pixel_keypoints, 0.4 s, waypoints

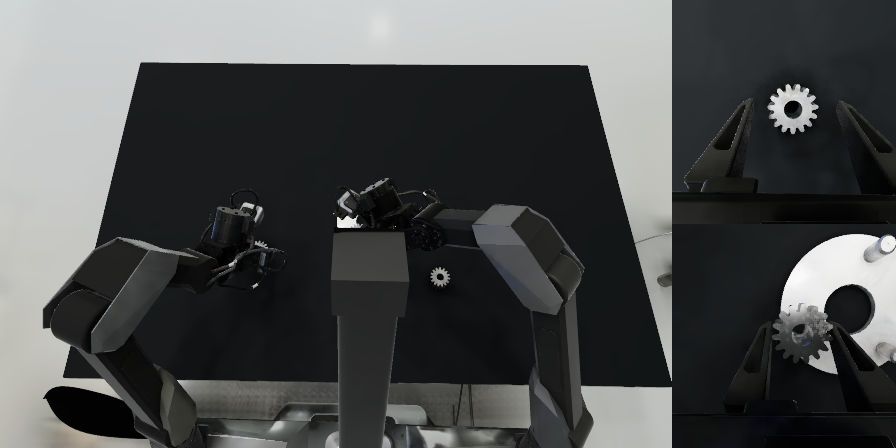R 48 23 935, -38 4 92, 64 -71 29, 42. L -169 53 940, 19 -10 98, 94 31 -15, 63. Camera 923, -2 -39 -92

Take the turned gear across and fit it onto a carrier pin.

R549520516515533517529509512 L399555512438548511406532510
